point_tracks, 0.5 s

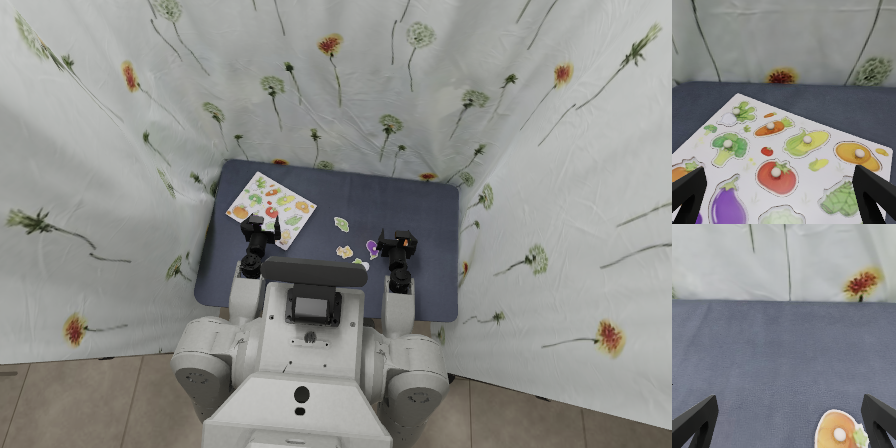R 215 32 1293, 5 -74 67, 100 8 1, 89. L -257 -23 1288, 8 -77 63, 100 9 -1, 89. Camera 1371, 2 -32 -95
0: (397.6, 259.4, 1.212)
1: (380.5, 231.5, 1.292)
2: (410.5, 233.9, 1.293)
10: (257.6, 244.3, 1.212)
11: (279.8, 218.9, 1.288)
12: (249.7, 216.2, 1.289)

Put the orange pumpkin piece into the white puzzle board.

0: (400.8, 259.8, 1.231)
1: (391.3, 235.0, 1.320)
2: (406.4, 236.5, 1.320)
10: (255.3, 244.4, 1.203)
11: (277.8, 218.8, 1.278)
12: (247.5, 216.0, 1.279)
